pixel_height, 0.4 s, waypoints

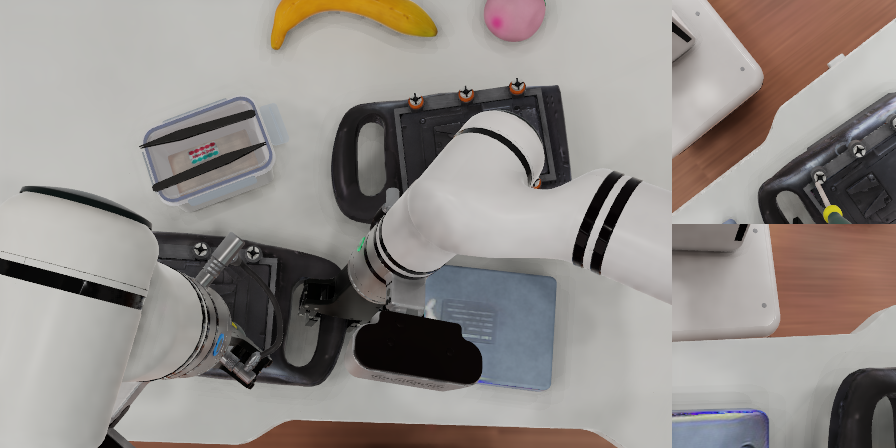R -53 757 119, -36 93 -13, -93 -34 11, 34. L -121 583 76, -2 100 9, -78 -7 63, 19. Camera 800, -6 96 27, 100 7 0

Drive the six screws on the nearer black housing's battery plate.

R332316042499500500466 L217343232497551502481
